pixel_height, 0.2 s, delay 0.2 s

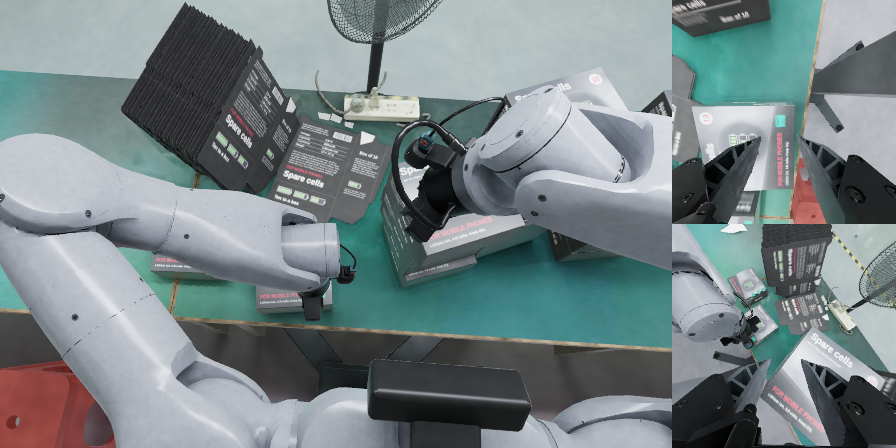R 106 553 231, -28 93 25, 58 -5 81, 37. L -49 845 163, 0 100 -1, 6 -1 -100, 44. Camera 960, 0 94 33, 100 0 0

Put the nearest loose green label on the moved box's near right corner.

R414199407500500500499 L300286152501500500501
